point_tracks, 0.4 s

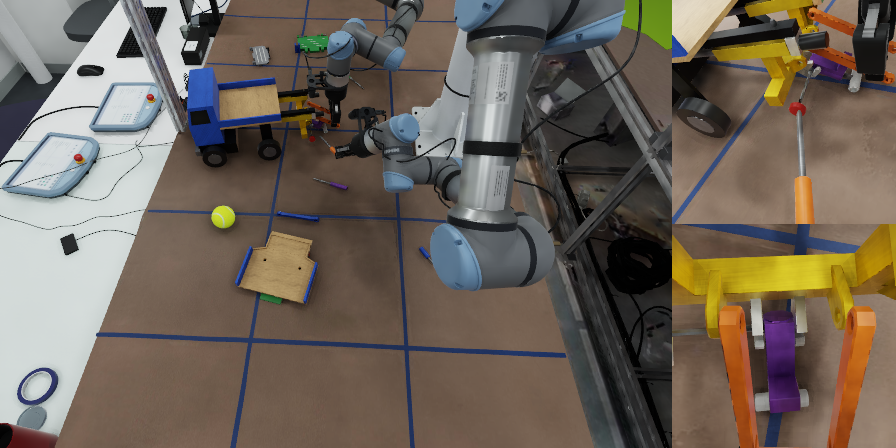R -11 -386 1433, -8 49 87, -11 -87 48, 61. L 13 -222 1256, -54 8 84, 82 -19 54, 13. Camera 998, 0 -57 -82
0: (335.6, 92.9, 1.329)
1: (334.0, 126.8, 1.414)
2: (331.7, 110.3, 1.453)
10: (362.1, 145.4, 1.155)
11: (344.1, 154.1, 1.264)
12: (335.8, 155.1, 1.247)

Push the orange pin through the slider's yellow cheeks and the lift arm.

0: (335.5, 92.9, 1.329)
1: (333.4, 122.6, 1.424)
2: (332.2, 114.3, 1.443)
10: (341.7, 152.7, 1.194)
11: (320.6, 152.6, 1.292)
12: (316.1, 150.0, 1.279)
